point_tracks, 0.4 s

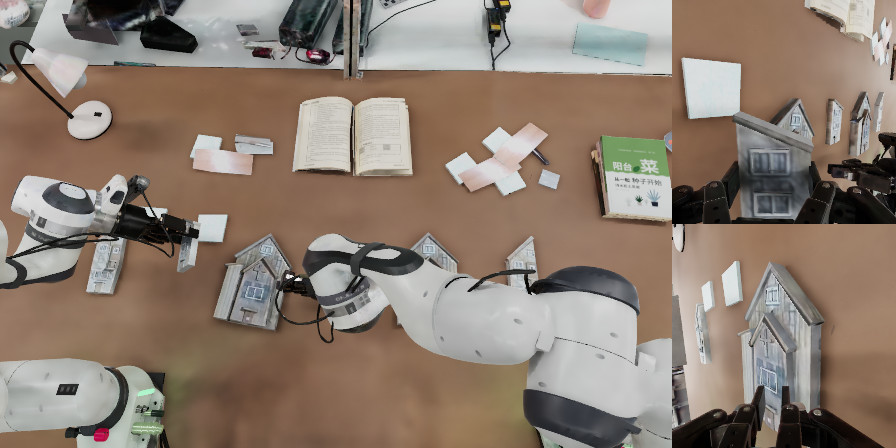R -125 152 1067, -72 15 68, 67 39 63, 19. L -354 32 1064, 74 26 62, 68 -27 -69, 63. Camera 1129, -1 -38 -93
0: (318.7, 283.7, 0.986)
1: (278.3, 284.2, 1.055)
2: (290.2, 288.9, 1.079)
10: (138.8, 224.4, 0.989)
11: (197.2, 232.8, 1.035)
12: (181.8, 241.5, 1.092)

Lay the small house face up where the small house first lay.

0: (319.7, 286.3, 0.994)
1: (280.8, 286.1, 1.067)
2: (293.0, 290.8, 1.091)
10: (138.8, 225.7, 0.989)
11: (186.9, 240.1, 1.075)
12: (174.5, 243.0, 1.095)
